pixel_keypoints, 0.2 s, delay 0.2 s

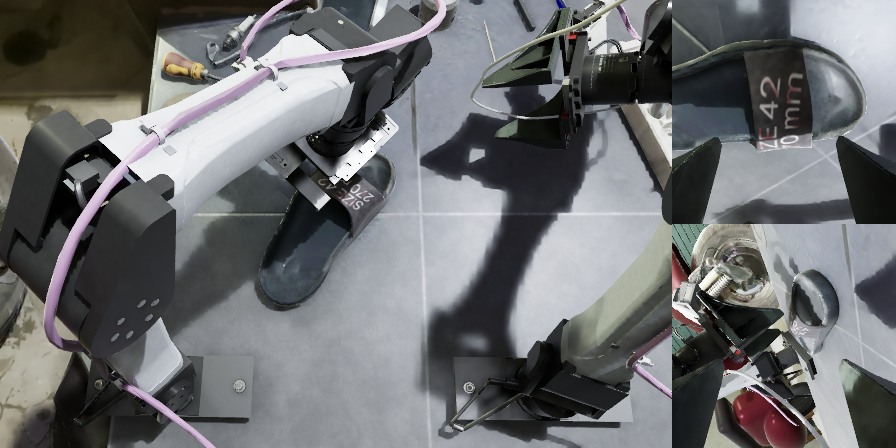R 202 -146 654, -85 -9 52, 40 54 74, 86. L 4 -63 674, -17 13 98, 68 -70 22, 87. Camera 714, -4 -29 -96

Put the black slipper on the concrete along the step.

R772319500656273497670368502 L527392515535386513477475511
